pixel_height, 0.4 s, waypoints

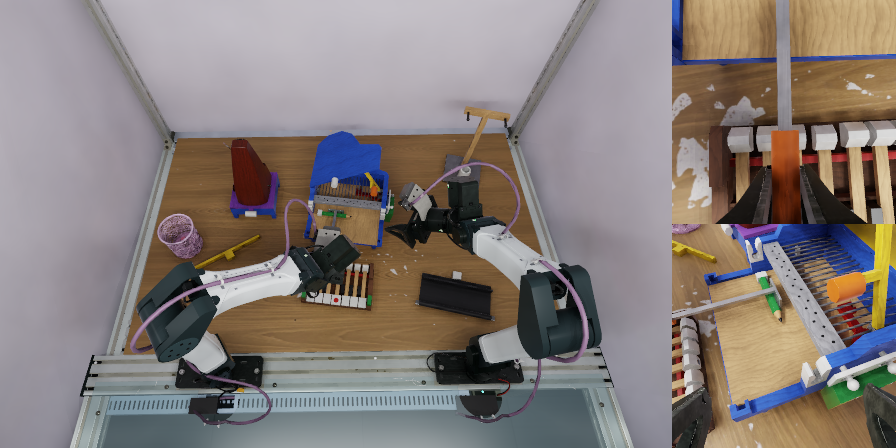R 147 817 487, -77 51 39, 46 2 89, 80. L -29 888 393, 9 84 53, 99 -1 -15, 14. Camera 968, -1 87 50, 100 1 0

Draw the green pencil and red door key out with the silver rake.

R397217151500500500501 L321274078502497502486
